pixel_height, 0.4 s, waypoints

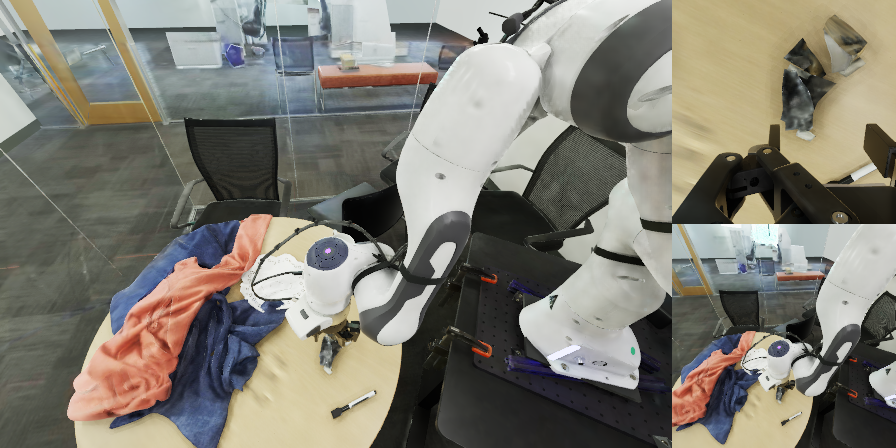R -8 689 276, 0 100 0, 99 0 -16, 64. Camera 805, 1 71 71, 100 -1 0

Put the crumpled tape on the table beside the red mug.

R326346106500498499499
